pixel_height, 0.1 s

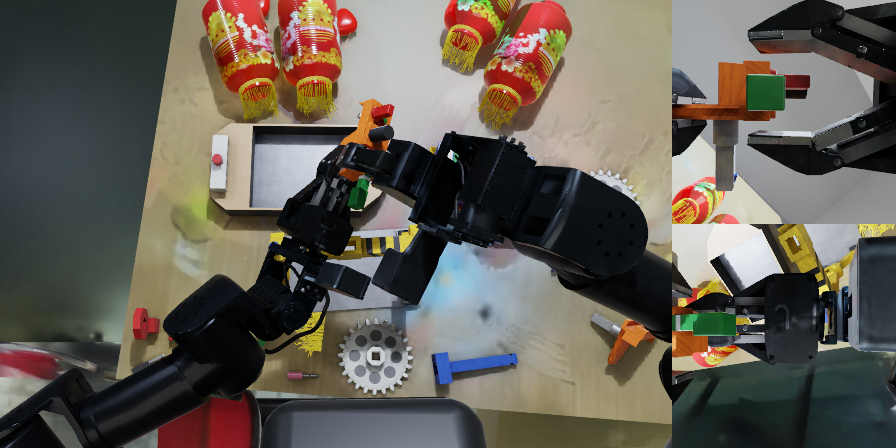R 35 774 260, -53 76 38, -73 -64 24, 55. L 13 833 292, 42 -15 90, 73 64 -24, 10. Camera 1162, 0 97 24, 100 0 0

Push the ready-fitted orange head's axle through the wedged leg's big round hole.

R362168383500500500501 L346159328500500500490
